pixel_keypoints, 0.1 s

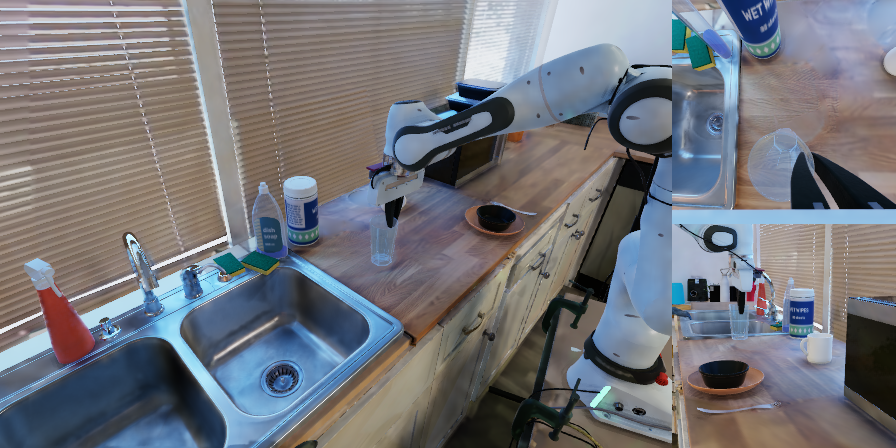R 158 -3 1039, -4 88 48, 72 -30 62, 7. Camera 878, -1 -85 -52

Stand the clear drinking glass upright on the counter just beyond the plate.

R559432498552492501556489496
